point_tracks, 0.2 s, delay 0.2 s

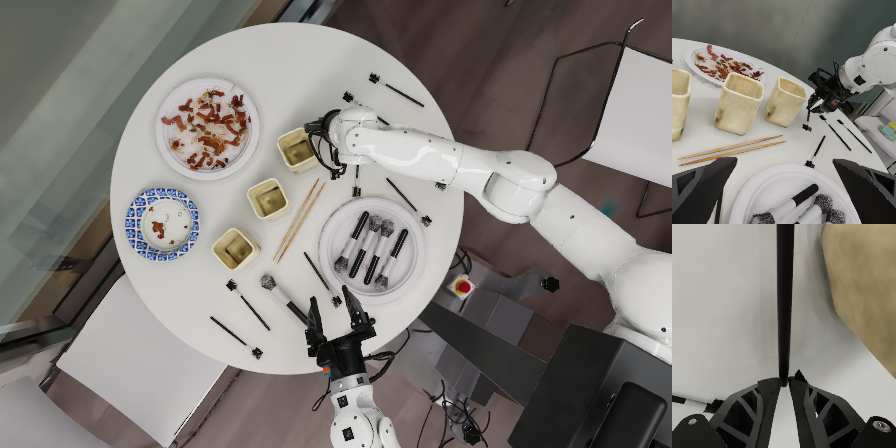R -20 -248 1081, -24 -32 92, -97 7 -23, 4. L -13 148 898, -25 -87 43, 82 -42 -38, 64. Camera 1112, 0 -6 -100
0: (339.8, 129.6, 0.971)
1: (332.5, 123.7, 1.083)
2: (323.0, 123.8, 1.078)
10: (344.5, 354.0, 0.846)
11: (346.5, 288.3, 0.882)
12: (313.0, 303.2, 0.914)

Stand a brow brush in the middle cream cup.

0: (340.1, 141.6, 0.952)
1: (335.3, 143.2, 1.071)
2: (327.2, 142.8, 1.067)
10: (341.6, 350.9, 0.846)
11: (347.0, 285.9, 0.882)
12: (314.3, 297.4, 0.911)
